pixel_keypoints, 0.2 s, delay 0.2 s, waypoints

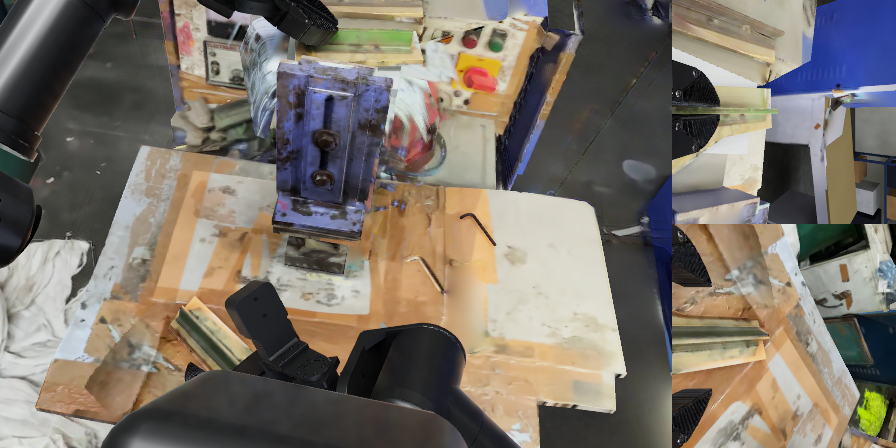R -146 161 864, -58 -8 81, 72 -51 46, 89. L -14 -233 793, 81 33 49, 3 80 -60, 6. Camera 841, 7 -60 -80

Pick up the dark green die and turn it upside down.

R434720501354724501424646502 L400146510488226511488210506
